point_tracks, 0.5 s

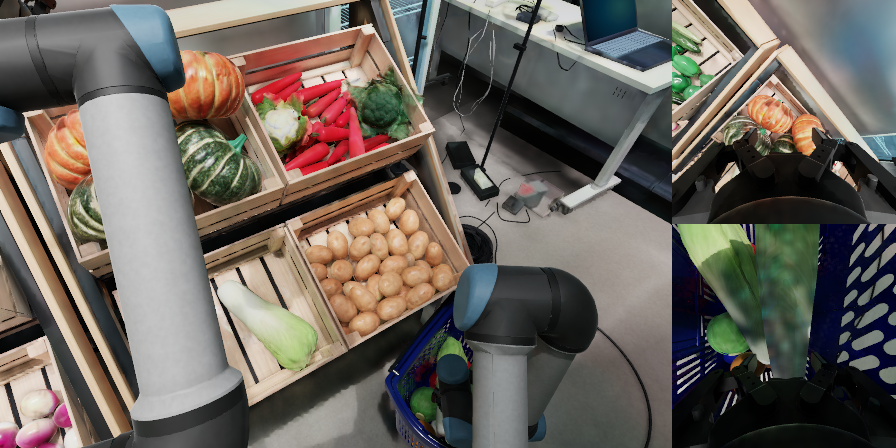R 351 555 1180, 24 72 65, 78 25 -57, 84. L -421 -231 575, -31 -3 95, 36 -93 9, 85. Camera 1459, 0 -69 -73
0: (455.8, 398.6, 1.102)
1: (441.2, 407.6, 1.210)
2: (475.7, 426.5, 1.151)
10: (-6.1, 21.0, 0.461)
11: (51.3, 25.7, 0.580)
12: (19.4, 92.6, 0.570)

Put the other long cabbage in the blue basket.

0: (457.9, 386.7, 1.051)
1: (442.4, 397.2, 1.159)
2: (478.6, 416.4, 1.100)
10: (-6.3, 20.9, 0.461)
11: (51.1, 25.6, 0.579)
12: (19.2, 92.5, 0.570)
